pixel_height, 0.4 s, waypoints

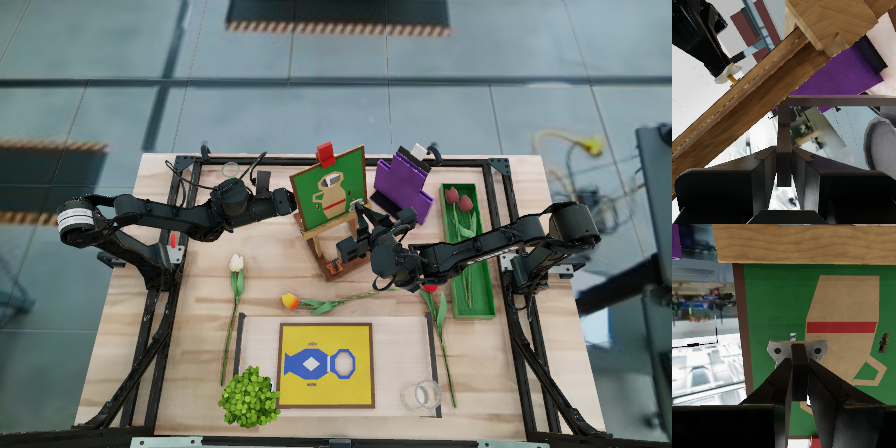R 53 813 411, -46 14 87, -88 0 -47, 8. L -66 841 466, 94 7 34, -22 88 42, 10. Camera 1040, 0 91 42, 100 0 0

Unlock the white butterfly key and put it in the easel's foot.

R364224200484484473492 L309195198500500500490
